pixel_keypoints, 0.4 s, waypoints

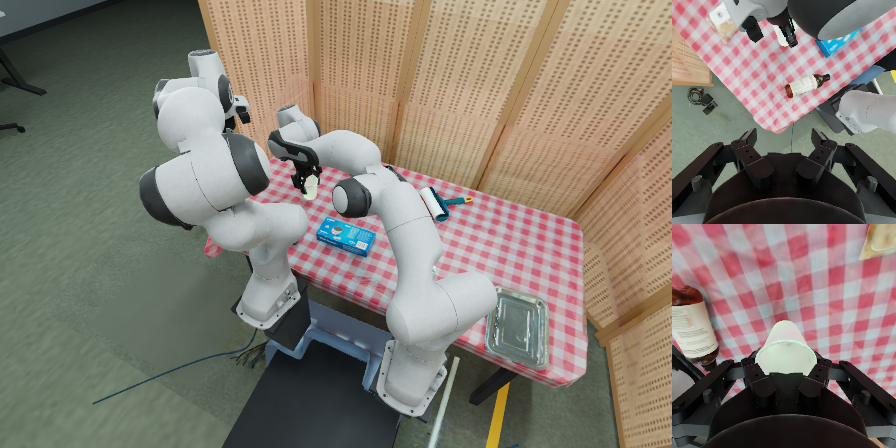R -100 -149 1347, 21 76 61, 65 -58 49, 66. L -345 -226 1109, 0 66 75, 42 68 -60, 85. Camera 1030, 0 -65 -76

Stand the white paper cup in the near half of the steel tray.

R467406497469453499482438495 L388351500401412500393386500
